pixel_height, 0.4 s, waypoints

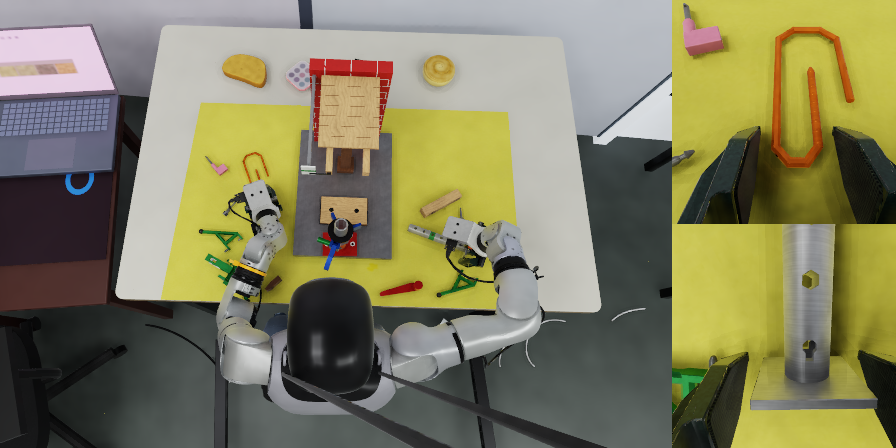R 314 1011 250, -16 98 8, 39 -1 92, 61. L -179 1016 399, -30 49 82, 94 -1 35, 41. Camera 1024, 1 96 30, 100 -1 0

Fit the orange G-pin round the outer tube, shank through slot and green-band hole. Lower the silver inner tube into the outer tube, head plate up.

R466250013500500500442 L258191007500500500459
